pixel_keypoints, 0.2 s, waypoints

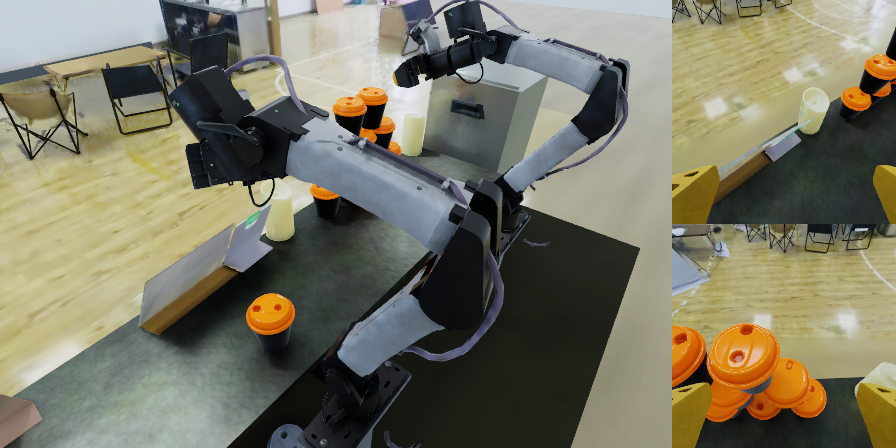R 184 -384 1031, -66 0 75, 67 -46 59, 93. L -153 -100 649, -22 -12 97, 96 -21 20, 93. Camera 663, 0 -79 -61

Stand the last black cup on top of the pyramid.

R612255501558285498585267502 L388438427426421443347441430
